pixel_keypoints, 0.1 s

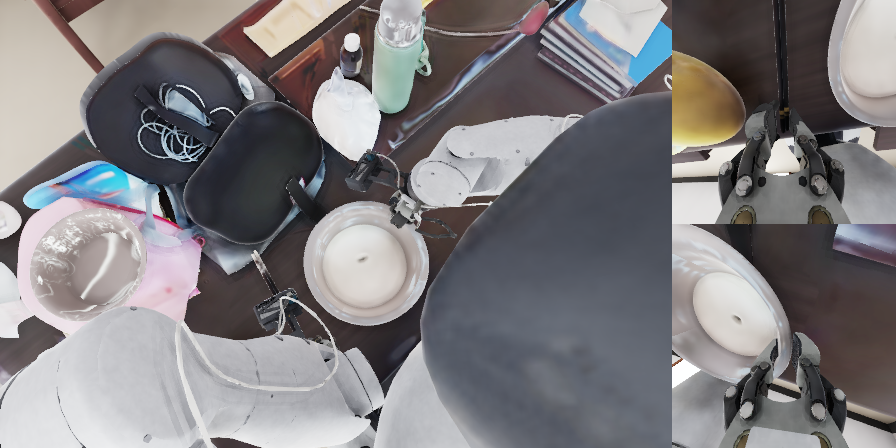R 117 -17 911, -24 28 93, 53 -77 36, 19. L -52 213 813, -22 2 98, 88 -44 21, 12. Camera 945, 0 -24 -97

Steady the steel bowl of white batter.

R585456500557493504563482496 L481712492475677492465682496
